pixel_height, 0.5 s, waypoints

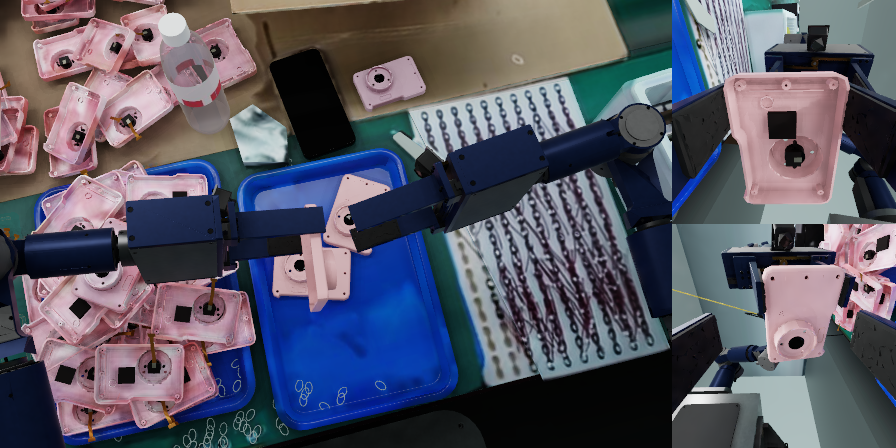R 25 654 194, -94 4 -34, 2 100 4, 86. L -35 671 194, 98 17 14, 17 -99 1, 67. Camera 868, -1 96 29, 100 1 0

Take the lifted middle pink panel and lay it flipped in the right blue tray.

R357229215495501503501 L305220212501498481490
